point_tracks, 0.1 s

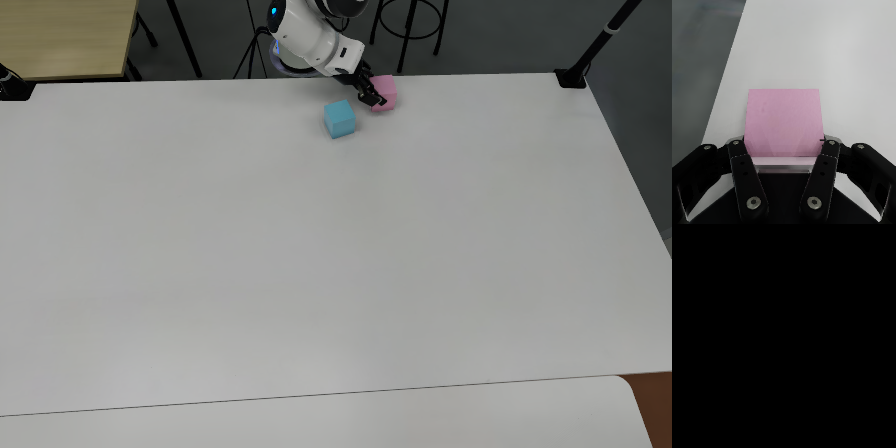R 115 -342 959, 68 21 71, 16 90 -42, 58. Camera 753, 3 -42 -91
0: (350.2, 70.1, 0.874)
1: (376.9, 82.2, 0.975)
2: (383.2, 104.6, 0.942)

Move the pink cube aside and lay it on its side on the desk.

0: (355.2, 63.9, 0.847)
1: (379.8, 85.3, 0.947)
2: (383.3, 96.3, 0.931)
